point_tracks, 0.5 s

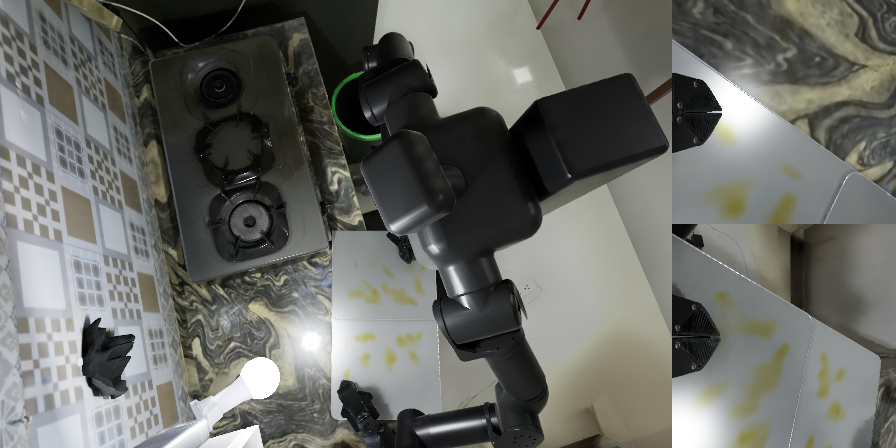R 222 107 1359, 22 83 51, -96 29 -6, 0. L 28 480 1297, -29 -18 94, 84 -53 15, 0. Camera 1394, 0 -22 -97
0: (402.1, 226.4, 1.298)
1: (410.6, 257.5, 1.360)
2: (404.5, 259.3, 1.359)
10: (359.2, 409.5, 1.185)
11: (348.4, 384.0, 1.299)
12: (342.7, 387.9, 1.296)

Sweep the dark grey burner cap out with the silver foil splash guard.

0: (402.2, 226.4, 1.298)
1: (410.6, 257.5, 1.360)
2: (404.5, 259.3, 1.359)
10: (361.6, 402.0, 1.196)
11: (351.1, 376.5, 1.310)
12: (345.5, 380.4, 1.307)
